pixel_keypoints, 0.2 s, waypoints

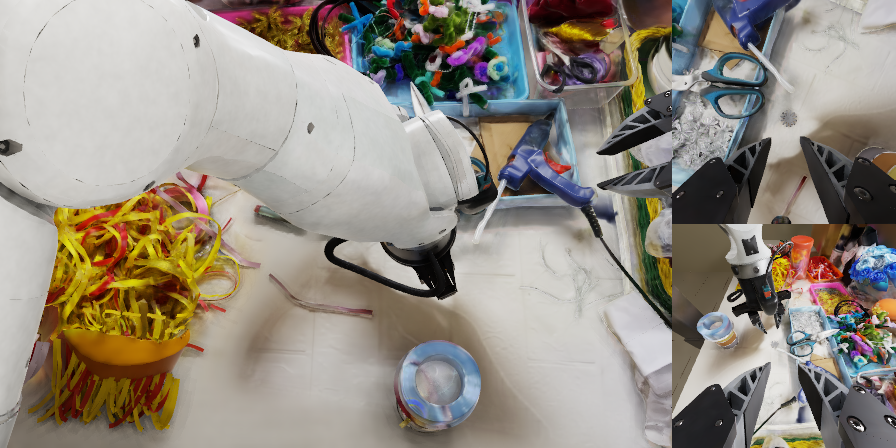R 268 -54 668, -67 25 70, 5 -92 38, 32. L 96 29 791, 19 27 94, 37 87 -32, 35. Camera 812, 0 -37 -93

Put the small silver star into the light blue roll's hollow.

R888350499781456498775376501 L594495507614564508584501507
